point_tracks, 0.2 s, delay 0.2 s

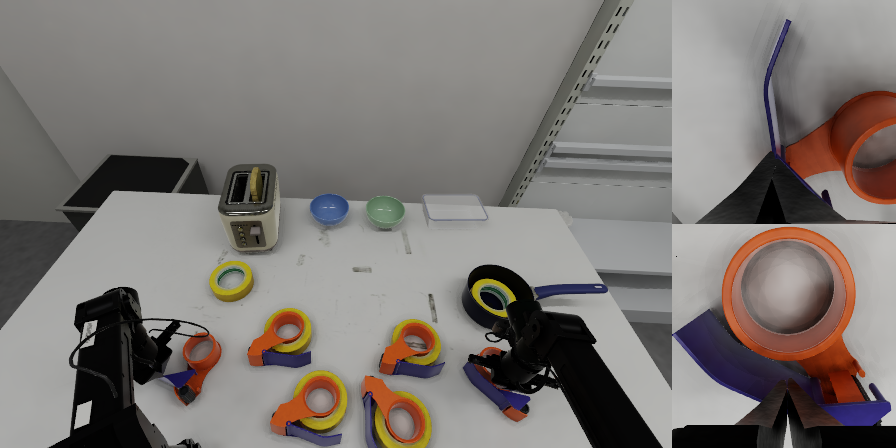R 357 351 705, -2 70 71, 95 23 -20, 0. L -377 318 689, 0 71 70, 45 -62 64, 0. Camera 802, 2 -70 -72
0: (522.9, 362.8, 0.619)
1: (494.4, 383.2, 0.707)
2: (504.0, 386.3, 0.703)
10: (135.5, 348.0, 0.605)
11: (163.4, 368.7, 0.696)
12: (155.9, 377.3, 0.683)

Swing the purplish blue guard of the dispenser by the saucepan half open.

0: (503.9, 359.2, 0.623)
1: (477.6, 379.5, 0.710)
2: (487.1, 382.7, 0.706)
10: (121.0, 356.6, 0.611)
11: (150.6, 375.2, 0.703)
12: (142.9, 383.8, 0.690)
